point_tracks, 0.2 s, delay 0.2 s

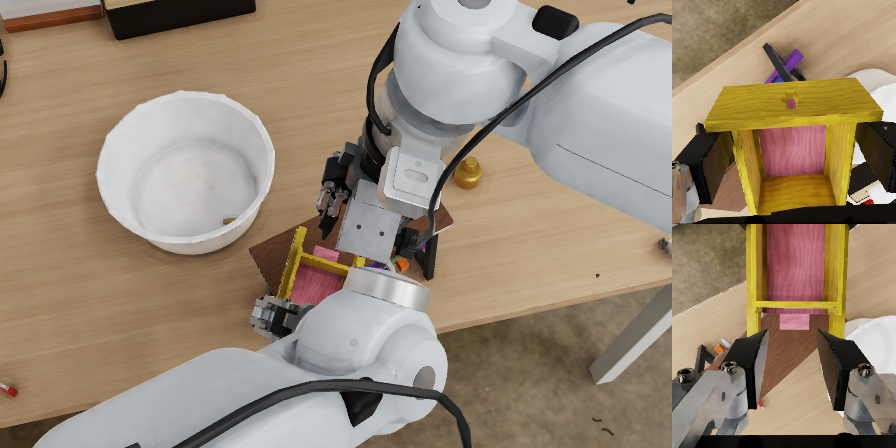R 6 13 816, -27 45 85, -94 -30 -13, 33. L -28 101 838, -16 3 99, -94 -30 -14, 75. Camera 1010, 0 -45 -89
0: (380.2, 176.4, 0.714)
1: (367.7, 245.7, 0.820)
2: (316.6, 229.4, 0.813)
10: (325.0, 336.3, 0.719)
11: (262.9, 310.0, 0.831)
12: (352.3, 337.1, 0.844)

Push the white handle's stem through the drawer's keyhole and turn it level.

0: (380.9, 173.3, 0.710)
1: (367.8, 242.1, 0.816)
2: (315.9, 225.3, 0.809)
10: (325.2, 336.9, 0.719)
11: (282.5, 316.5, 0.834)
12: (333.4, 332.0, 0.842)
